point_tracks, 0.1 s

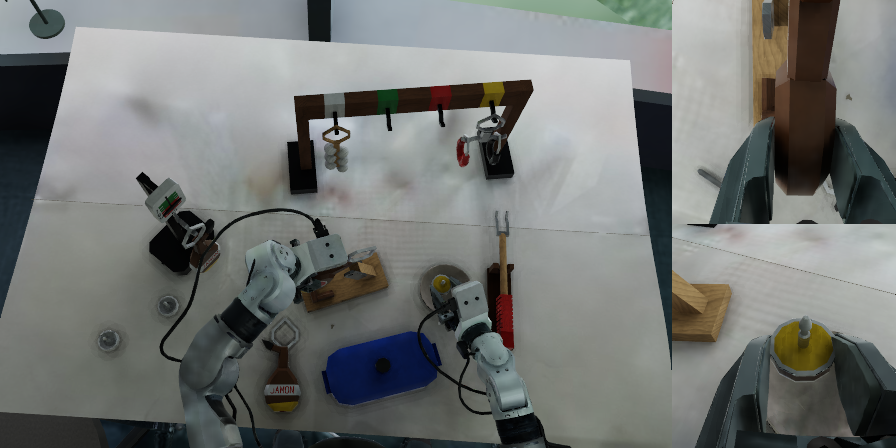R 192 112 1102, -36 -63 69, 93 -33 18, 35. L -38 92 1055, 37 22 90, 31 89 -34, 26. Camera 1132, 1 -37 -93
0: (478.1, 337.3, 1.019)
1: (429.4, 291.9, 1.097)
2: (457.1, 281.0, 1.107)
10: (282.5, 266.4, 0.946)
11: (317.8, 290.0, 1.047)
12: (309.9, 265.5, 1.063)

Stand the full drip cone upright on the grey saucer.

0: (478.7, 337.2, 1.024)
1: (436.3, 289.1, 1.104)
2: (459.0, 281.8, 1.111)
10: (283.4, 265.5, 0.954)
11: (316.2, 284.6, 1.058)
12: (310.1, 266.8, 1.069)
